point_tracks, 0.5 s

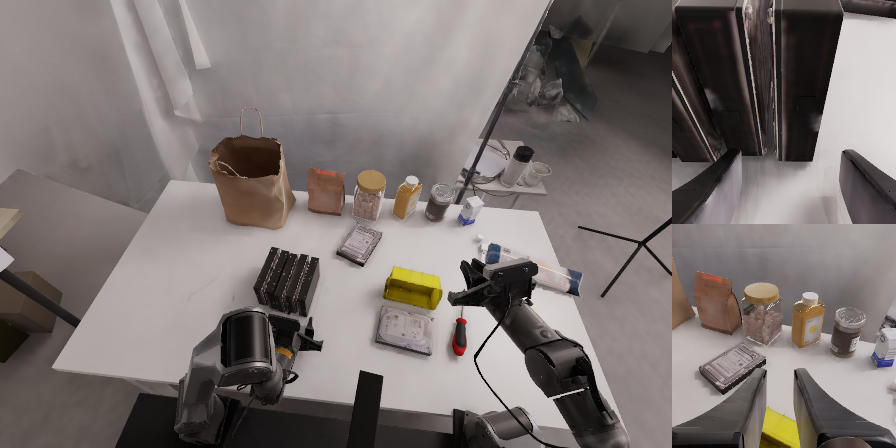R 272 86 645, -21 -52 83, 98 -15 15, 16. L -100 263 878, 19 -37 91, 97 20 -12, 54. Camera 871, 2 -64 -77
0: (511.1, 311.0, 0.545)
1: (463.4, 268.2, 0.642)
2: (479.6, 265.1, 0.648)
10: (284.7, 352.4, 0.769)
11: (312.4, 323.4, 0.873)
12: (286.5, 317.0, 0.882)

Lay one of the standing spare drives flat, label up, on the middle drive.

10: (289.2, 340.9, 0.783)
11: (316.0, 313.2, 0.887)
12: (290.8, 307.2, 0.896)
